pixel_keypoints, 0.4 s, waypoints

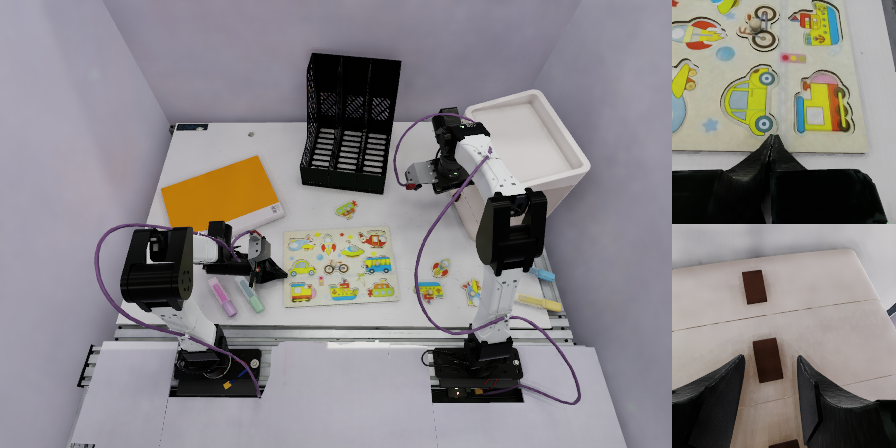R 334 -122 1021, 19 27 94, -20 -93 30, 41. L -138 132 1007, 96 9 26, 9 80 -60, 0. Camera 957, -2 -50 -86

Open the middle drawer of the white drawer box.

R629408514624442518622432506 L401574501447583506447573507
